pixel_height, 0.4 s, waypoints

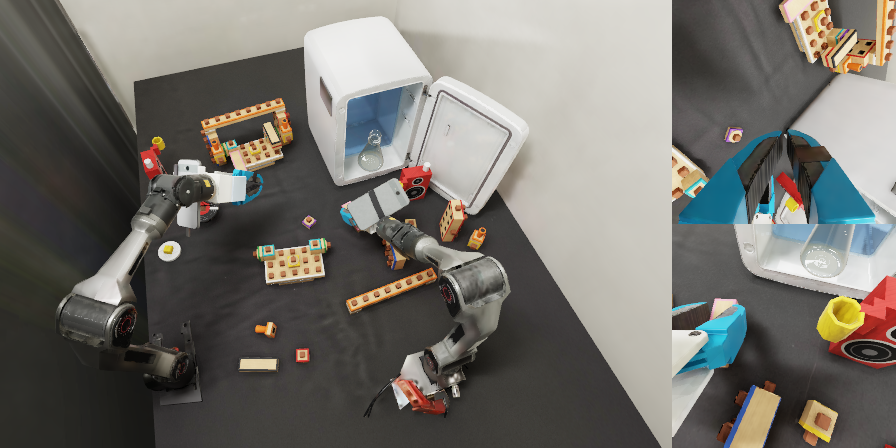R 58 984 632, -36 60 71, 87 -6 49, 29. L -191 823 605, 30 74 61, 11 -66 75, 3. Camera 1030, 1 86 51, 100 -1 0

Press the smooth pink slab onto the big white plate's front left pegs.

R336196107544442434471 L257184206500500500497
